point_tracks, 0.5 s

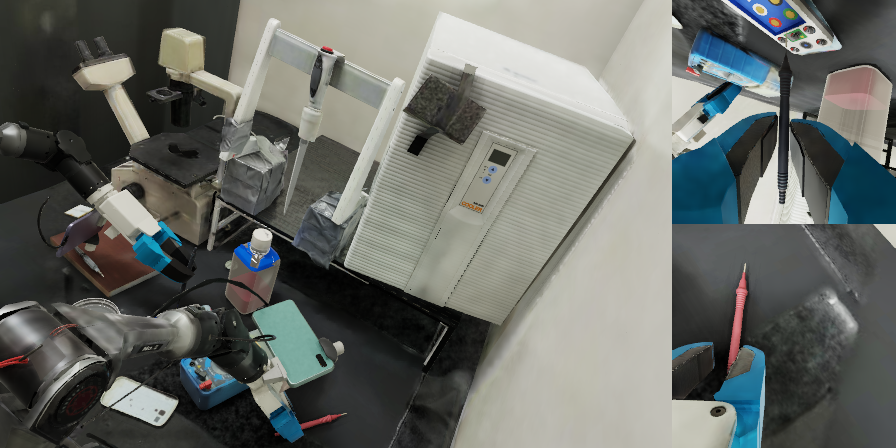R -79 356 859, 28 65 70, 45 56 -70, 26. L -292 95 944, 65 74 19, 10 -32 94, 9. Camera 806, 28 -78 -56
0: (266.1, 396.0, 0.774)
1: (286.7, 412.1, 0.875)
2: (296.7, 434.0, 0.843)
10: (143.6, 227.5, 0.921)
11: (190.6, 269.4, 0.958)
12: (184.9, 275.6, 0.930)

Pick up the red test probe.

0: (271.0, 400.5, 0.785)
1: (291.0, 415.8, 0.886)
2: (300.7, 437.8, 0.853)
10: (143.7, 230.1, 0.927)
11: (189.4, 272.5, 0.960)
12: (185.5, 276.9, 0.942)
